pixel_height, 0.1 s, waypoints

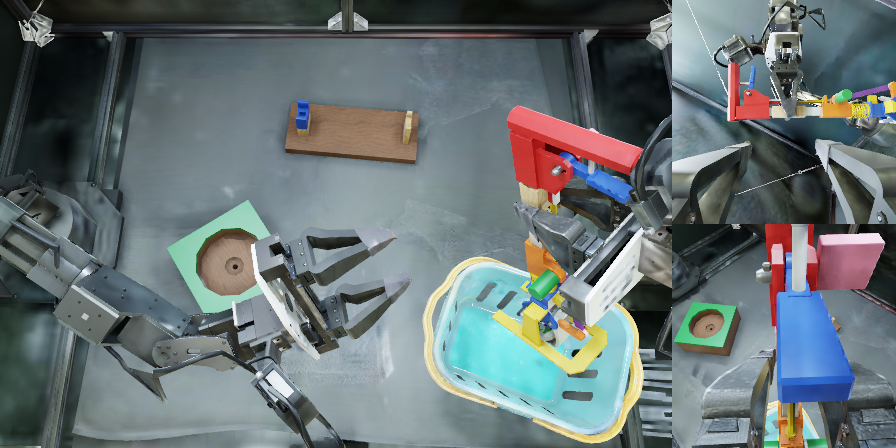R 176 467 180, -62 47 63, 72 3 69, 19. L 43 479 125, 94 -18 29, 28 89 -36, 57. Camera 862, -2 95 32, 100 2 0

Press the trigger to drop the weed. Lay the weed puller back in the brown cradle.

R536199400501500503481 L430251416499501497501
